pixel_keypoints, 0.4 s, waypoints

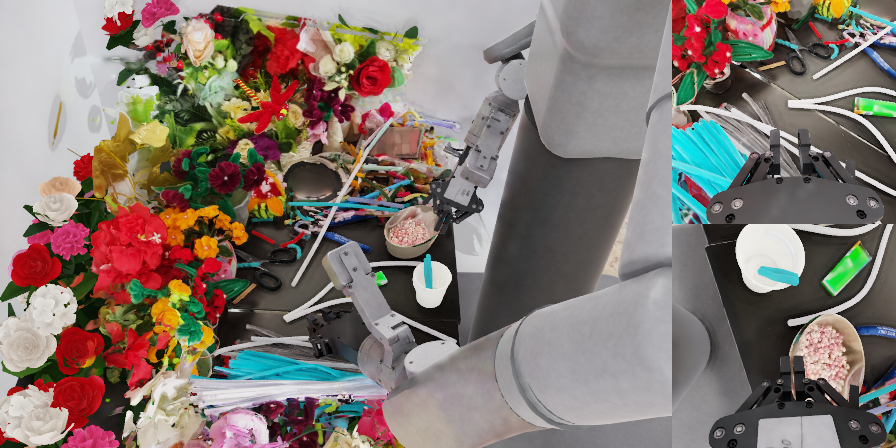R 168 2 1165, -40 87 27, -91 -42 1, 2. L -19 126 954, -50 -17 85, 83 -40 40, 15. Camera 903, 1 -70 -72

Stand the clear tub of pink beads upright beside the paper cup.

R643421515615522515605516515 L535687500496635499476651501
